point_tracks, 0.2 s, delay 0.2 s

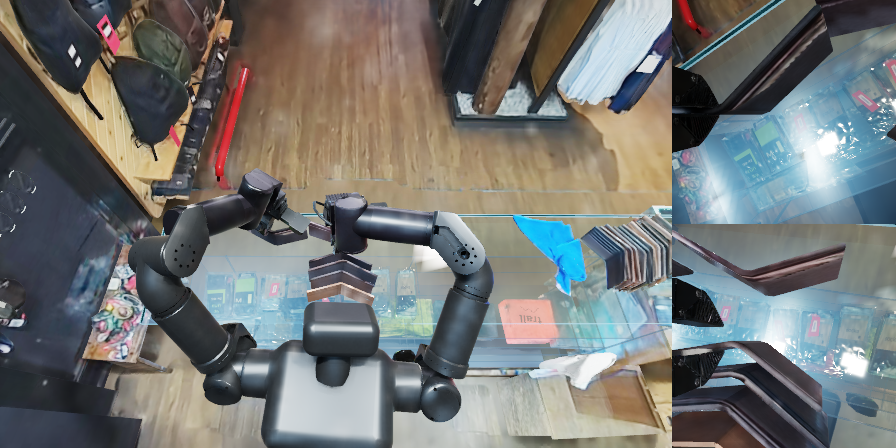R 1 70 1164, -10 50 86, 18 86 -48, 20. L -227 18 1206, -20 38 90, -48 76 -43, 5. Camera 1174, 2 -49 -87
0: (340.4, 227.8, 1.061)
1: (335.1, 240.9, 1.174)
2: (337.4, 252.5, 1.155)
10: (266.7, 214.5, 1.097)
11: (263.1, 232.7, 1.200)
12: (267.5, 226.7, 1.211)

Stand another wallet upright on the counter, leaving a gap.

0: (338.3, 228.8, 1.060)
1: (334.1, 242.1, 1.173)
2: (337.2, 253.6, 1.154)
10: (266.1, 214.3, 1.106)
11: (263.0, 232.2, 1.209)
12: (266.2, 227.4, 1.218)
